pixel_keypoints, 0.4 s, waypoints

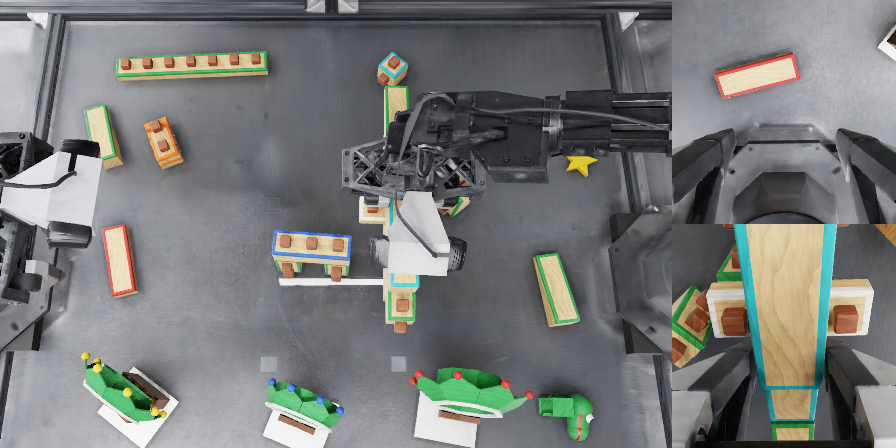R 78 -32 725, -1 24 97, -100 -3 0, 31. L -279 20 612, 13 29 95, -1 96 -30, 56. Camera 806, 0 -29 -96

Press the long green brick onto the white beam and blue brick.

R577412507571462506555461506 L149472500222587499233473501
